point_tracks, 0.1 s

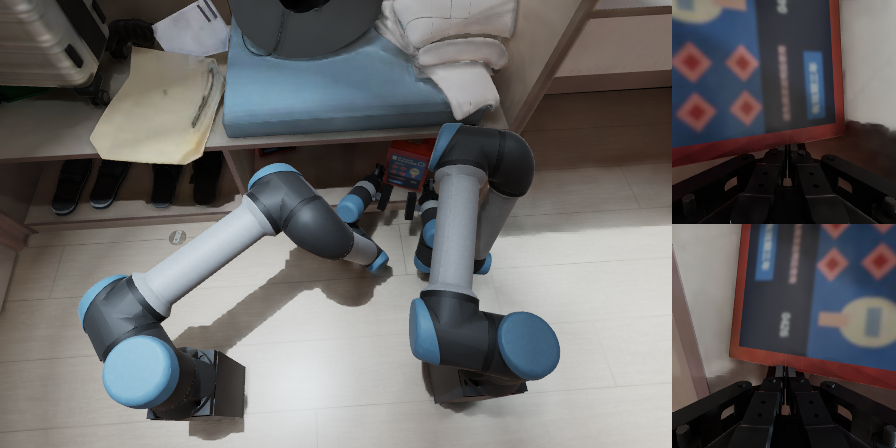R 311 -138 1328, 7 -60 80, 2 -80 -60, 1. L 165 -184 1359, 44 -50 74, -20 75 63, 1. Camera 1175, -1 -46 -89
0: (430.2, 203.5, 1.232)
1: (425.4, 186.7, 1.334)
2: (426.5, 181.5, 1.321)
10: (369.8, 186.4, 1.270)
11: (381.8, 174.3, 1.366)
12: (383.4, 169.3, 1.353)

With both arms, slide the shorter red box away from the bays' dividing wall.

0: (433.7, 203.3, 1.231)
1: (429.5, 186.2, 1.332)
2: (430.5, 181.1, 1.320)
10: (375.1, 185.1, 1.269)
11: (387.9, 173.3, 1.363)
12: (389.6, 168.6, 1.351)
